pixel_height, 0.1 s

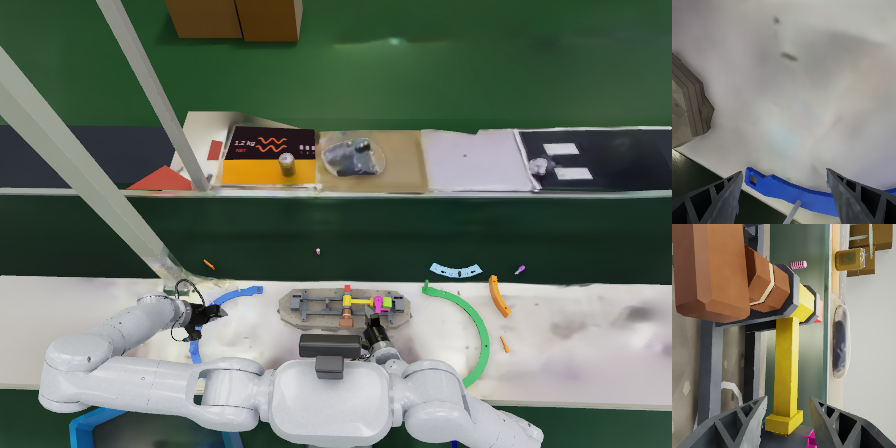R 69 1216 435, -22 37 90, 0 -93 38, 22. L -394 1203 422, 45 86 26, -86 49 -12, 45. Camera 1317, -2 85 53, 100 2 0

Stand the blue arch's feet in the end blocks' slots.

R367311101500500500501 L213318110496503511501
